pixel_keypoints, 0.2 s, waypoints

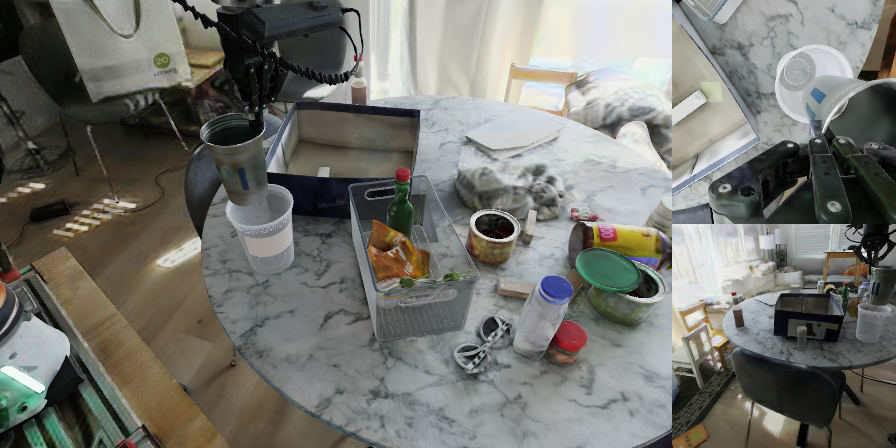R -124 -154 622, -3 79 61, -65 45 -61, 3. Camera 569, -6 -73 -68

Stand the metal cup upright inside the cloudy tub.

R418238508430356505420362509
